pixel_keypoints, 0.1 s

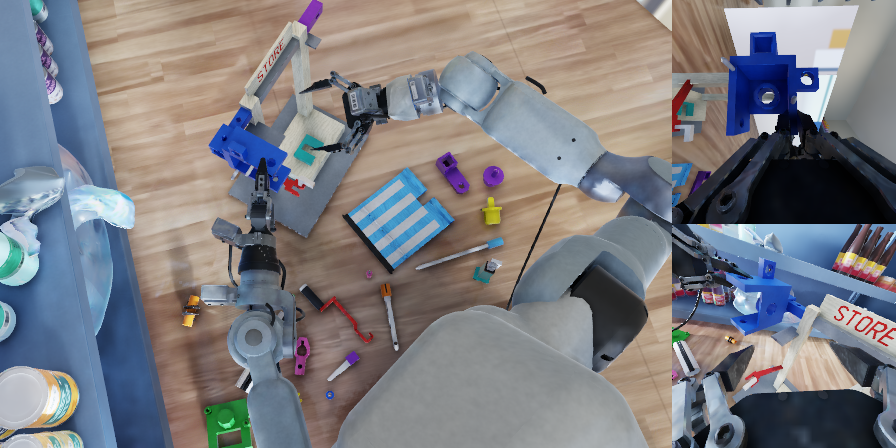R -56 -184 1172, -94 17 28, -19 -98 -3, 101. L -123 -100 1104, 0 -96 28, -1 -28 -96, 10. Camera 1433, 0 -27 -96

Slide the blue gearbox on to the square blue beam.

R533326500 L427510502429405506431412498
